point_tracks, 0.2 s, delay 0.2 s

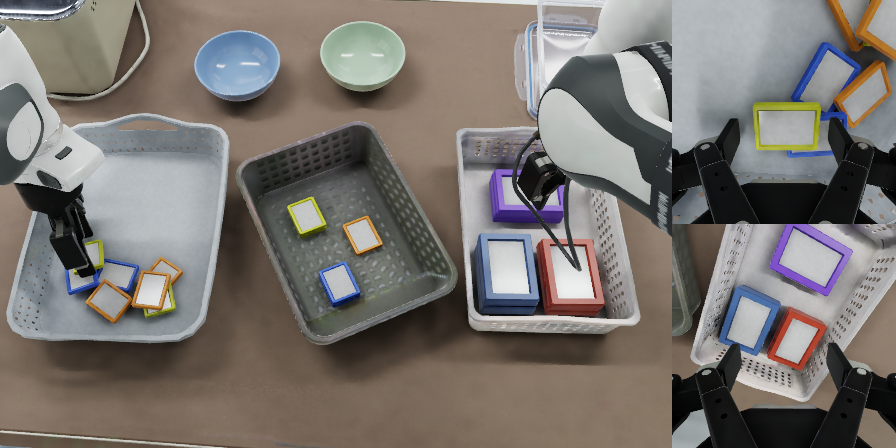R 275 -39 805, 1 48 88, 91 -36 19, 77. L -350 41 939, 9 70 71, 29 66 -69, 75. Camera 858, -1 -48 -88
0: (597.2, 130.8, 0.700)
1: (529.7, 205.4, 0.796)
2: (598.3, 177.2, 0.814)
10: (53.5, 190.5, 0.854)
11: (87.4, 277.9, 0.906)
12: (85.3, 230.9, 0.972)

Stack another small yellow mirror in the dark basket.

0: (597.0, 130.8, 0.700)
1: (529.7, 205.5, 0.796)
2: (598.4, 177.2, 0.814)
10: (53.2, 190.1, 0.851)
11: (86.5, 269.2, 0.915)
12: (85.0, 238.0, 0.958)
